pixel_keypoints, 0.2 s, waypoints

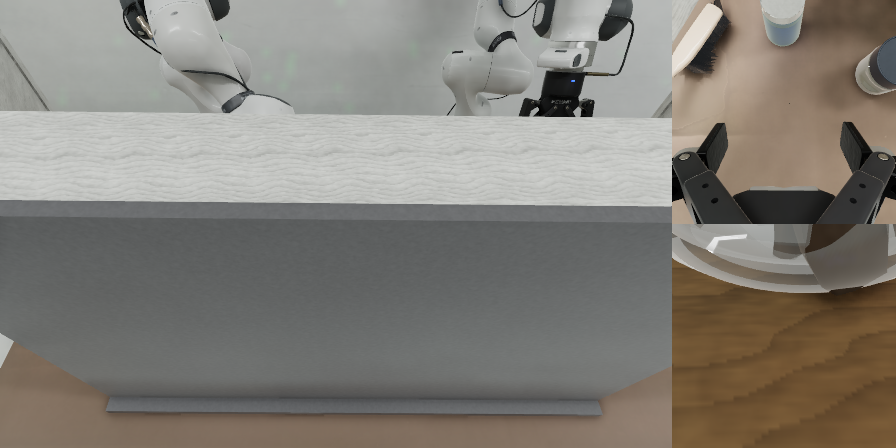R -109 142 648, -1 100 -1, -100 -1 -1, 77. L 477 -173 898, -1 91 42, -100 -1 0, 88. Camera 879, 1 -60 -80

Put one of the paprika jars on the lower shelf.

R435519504451630504416629505 L723303500
